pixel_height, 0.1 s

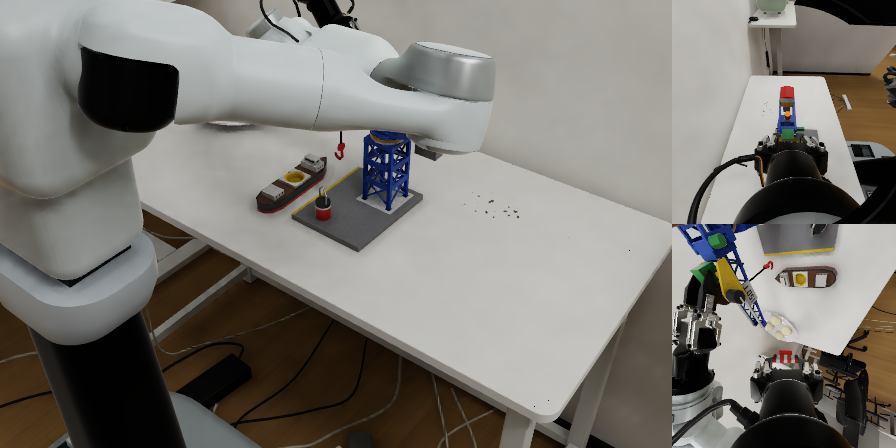R -167 641 1298, -32 50 81, -71 43 -55, 60. L 47 667 1297, 47 81 -36, -61 0 -79, 40. Camera 919, 0 61 79, 100 0 0

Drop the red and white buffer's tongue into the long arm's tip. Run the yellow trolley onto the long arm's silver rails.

R246069278500500500459 L362081252500500500502
